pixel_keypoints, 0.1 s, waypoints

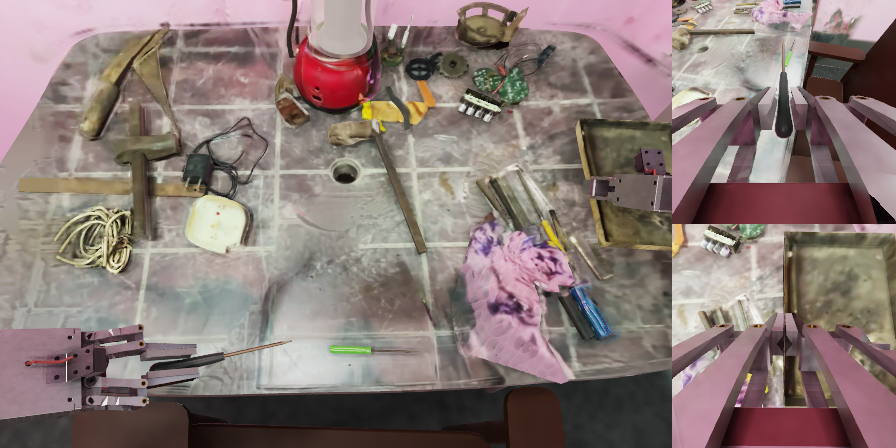R 396 -56 720, 1 -12 99, 100 5 -1, 2. L -184 168 570, 72 13 69, 22 89 -40, 16. Camera 705, 1 -42 -91

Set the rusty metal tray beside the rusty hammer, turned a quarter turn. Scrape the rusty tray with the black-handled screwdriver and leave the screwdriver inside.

R808451497752444497764445497 L239718489349716498347691487
